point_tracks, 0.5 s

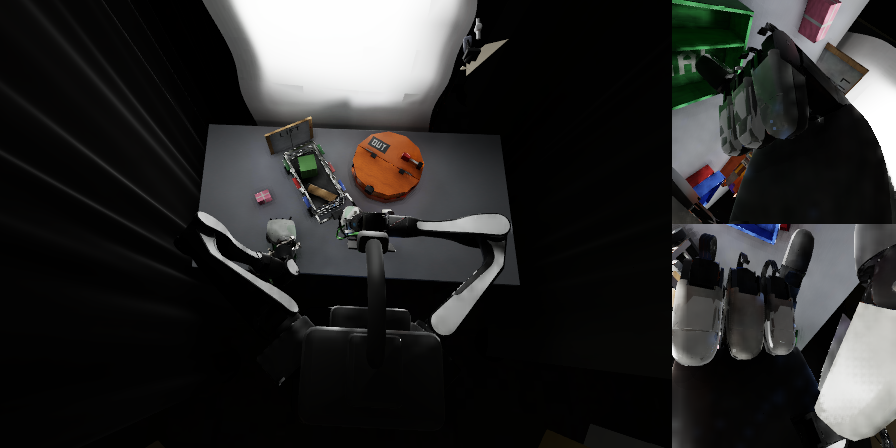R 116 42 1114, 41 62 67, 61 36 -70, 34, tips 31 105 75, 33 44 81, 25 75 10, 40 75 -2, 55 74 -17. L -180 70 1211, 38 21 90, -21 -93 31, 30, tips 35 -101 70, 35 -44 72, 16 -73 11, 30 -72 -4, 44 -72 -18. Camera 1192, 2 -31 -95
0: (358.0, 213.7, 1.033)
1: (365.6, 233.7, 1.133)
2: (377.0, 240.1, 1.095)
3: (0.031, 0.105, 0.075)
4: (0.033, 0.044, 0.081)
5: (0.025, 0.075, 0.010)
6: (0.040, 0.075, -0.002)
7: (0.055, 0.074, -0.017)
10: (266.9, 237.7, 1.103)
11: (284.6, 237.0, 1.219)
12: (286.9, 250.3, 1.204)
13: (0.035, -0.101, 0.070)
14: (0.035, -0.044, 0.072)
15: (0.016, -0.073, 0.011)
16: (0.030, -0.072, -0.004)
17: (0.044, -0.072, -0.018)

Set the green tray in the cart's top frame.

0: (358.0, 213.6, 1.033)
1: (365.9, 233.9, 1.132)
2: (376.7, 240.0, 1.096)
4: (0.033, 0.043, 0.081)
10: (266.8, 237.6, 1.103)
11: (283.4, 230.5, 1.226)
12: (288.0, 256.3, 1.197)
13: (0.032, -0.116, 0.072)
14: (0.034, -0.033, 0.075)
